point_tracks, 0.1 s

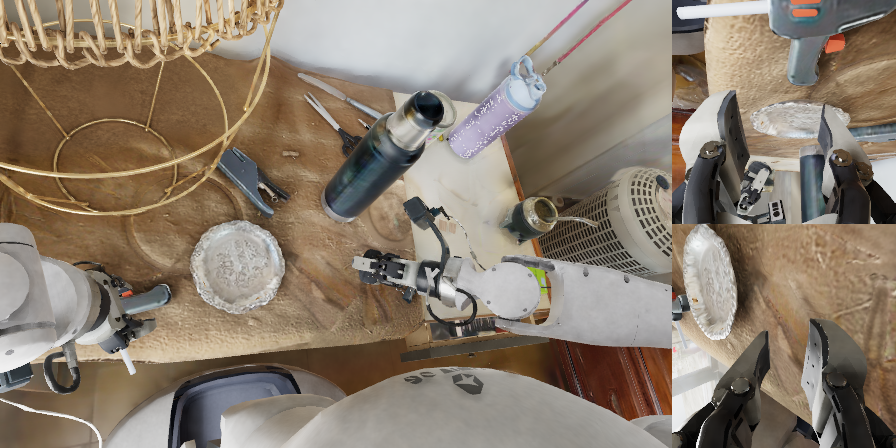R 40 69 730, -87 -14 47, 44 21 87, 22. L -271 113 559, -3 23 97, -41 -89 20, 49. Camera 705, 36 -35 -86
0: (427.4, 277.7, 0.673)
1: (354.6, 262.4, 0.712)
2: (364.2, 265.5, 0.748)
10: (79.3, 306.1, 0.442)
11: (121.6, 285.8, 0.566)
12: (138.4, 334.8, 0.552)

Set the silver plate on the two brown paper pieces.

0: (394.1, 299.1, 0.656)
1: (321.1, 277.3, 0.688)
2: (328.9, 285.7, 0.722)
10: (79.3, 306.2, 0.443)
11: (121.5, 285.6, 0.566)
12: (138.5, 335.2, 0.552)
